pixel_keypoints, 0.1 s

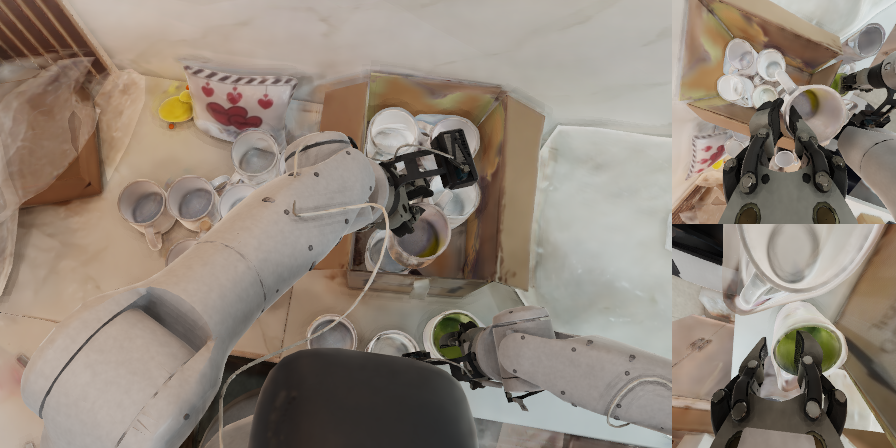R 195 214 1128, -21 22 95, -17 -97 19, 37. L 107 -25 951, 48 5 88, 27 94 -20, 7. Camera 1228, 0 -20 -98

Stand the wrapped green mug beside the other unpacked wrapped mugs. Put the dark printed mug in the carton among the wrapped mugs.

R651694500625728500616670501 L567460516603482515599462513
